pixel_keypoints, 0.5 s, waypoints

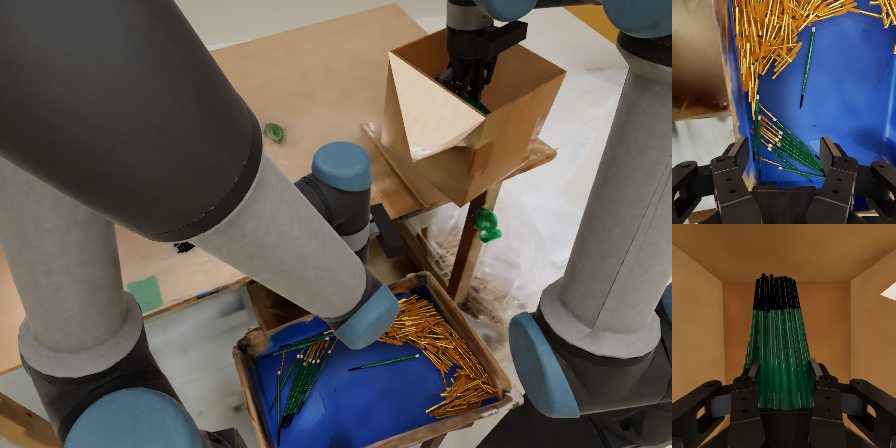R 238 -218 918, 13 72 69, -79 50 -37, 36. L 15 124 842, 2 69 72, 32 68 -66, 60. Camera 969, 0 -60 -80

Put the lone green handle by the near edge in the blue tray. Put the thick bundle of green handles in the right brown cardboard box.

R624284567625365553618371568 L474405471491508489464458479
